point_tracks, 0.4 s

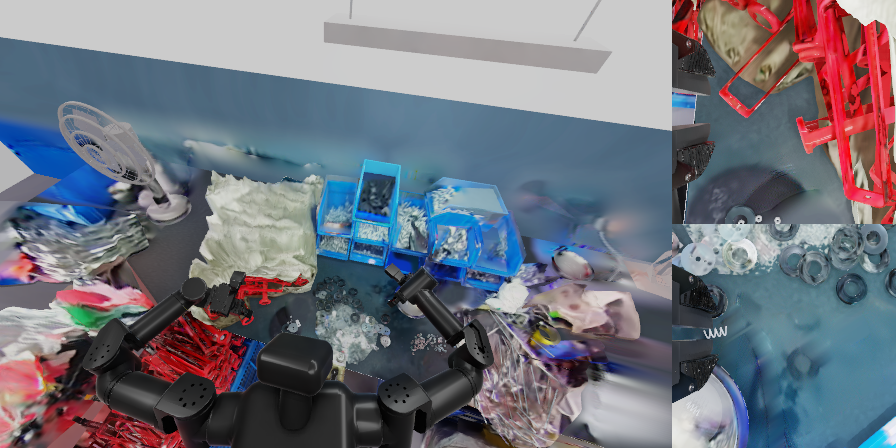R 269 365 1195, -19 52 83, 74 -48 47, 10. L -404 390 1097, 0 53 85, 98 15 -10, 26. Camera 1234, 3 -66 -75
0: (403.6, 294.0, 1.095)
1: (391.0, 303.4, 1.187)
2: (395.0, 299.4, 1.202)
10: (233.1, 307.2, 0.995)
11: (247.8, 315.1, 1.095)
12: (237.7, 313.1, 1.099)

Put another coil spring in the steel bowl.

0: (426.1, 292.3, 1.103)
1: (413.1, 300.8, 1.200)
2: (416.6, 298.3, 1.209)
10: (233.2, 307.3, 0.995)
11: (247.8, 315.1, 1.095)
12: (237.7, 313.1, 1.099)
